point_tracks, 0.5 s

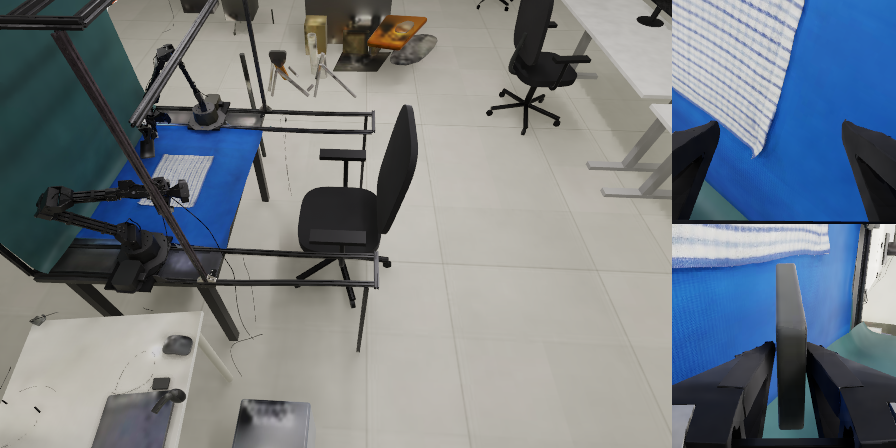R -974 -426 1909, 18 95 -25, 3 -26 -97, 14. L -705 -107 1548, -12 5 99, 18 98 -3, 66. Camera 1326, 0 -62 -78
0: (147.3, 121.7, 1.939)
1: (150.0, 143.6, 1.925)
2: (147.0, 140.5, 1.893)
10: (158.3, 194.8, 1.429)
11: (170.3, 208.5, 1.547)
12: (167.0, 188.6, 1.549)

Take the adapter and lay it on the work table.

0: (147.8, 118.4, 1.972)
1: (146.6, 140.4, 1.964)
2: (144.6, 139.0, 1.944)
10: (152.3, 198.2, 1.385)
11: (166.0, 219.1, 1.486)
12: (166.3, 199.5, 1.512)
